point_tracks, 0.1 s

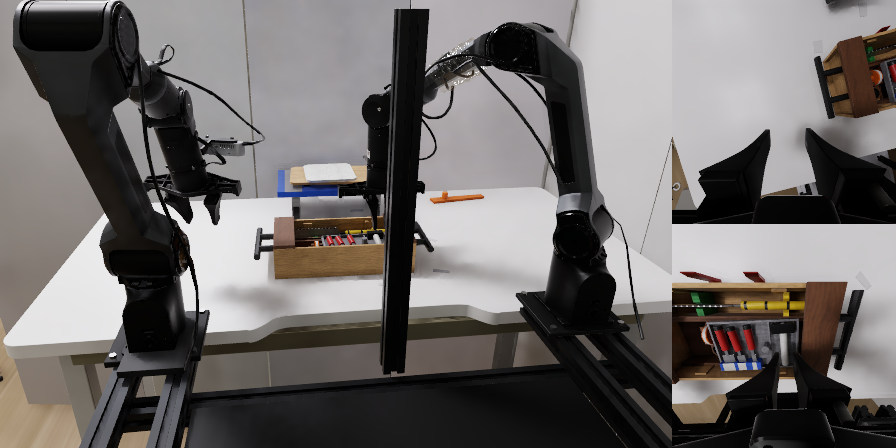R 86 -1 972, 1 91 40, 99 -5 11, 17. L -238 -14 890, 4 72 69, 99 6 -13, 43. Camera 475, 0 -92 -40
0: (382.1, 163.9, 0.923)
1: (370.9, 223.8, 0.970)
2: (389.3, 222.8, 0.974)
10: (185.5, 161.8, 0.807)
11: (219.5, 217.2, 0.886)
12: (185.5, 215.1, 0.894)

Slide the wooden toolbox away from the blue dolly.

0: (381.3, 160.0, 0.919)
1: (369.8, 220.2, 0.966)
2: (388.2, 219.3, 0.970)
10: (185.4, 161.8, 0.807)
11: (219.6, 217.2, 0.886)
12: (185.2, 215.1, 0.894)
